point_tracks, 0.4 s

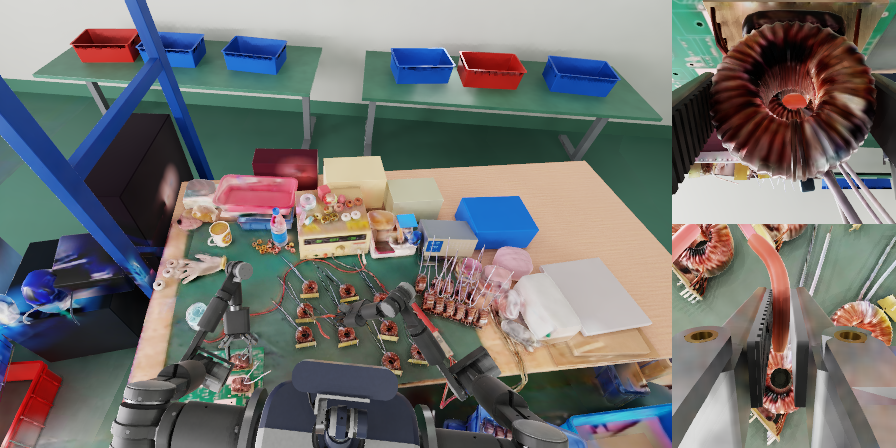R 7 344 1269, -44 31 84, 48 -71 51, 9. L -341 491 1224, 6 100 4, 99 -6 8, 66. Camera 1329, 3 -66 -75
0: (353.7, 314.7, 1.168)
1: (336.1, 320.9, 1.261)
2: (339.8, 314.2, 1.276)
10: (237.5, 329.1, 1.219)
11: (252.1, 361.2, 1.227)
12: (227.6, 363.5, 1.220)

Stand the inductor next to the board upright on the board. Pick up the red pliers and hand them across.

0: (353.7, 314.7, 1.168)
1: (336.7, 319.8, 1.264)
2: (339.3, 315.2, 1.274)
10: (238.0, 330.1, 1.227)
11: (246.7, 362.5, 1.234)
12: (234.1, 363.7, 1.231)
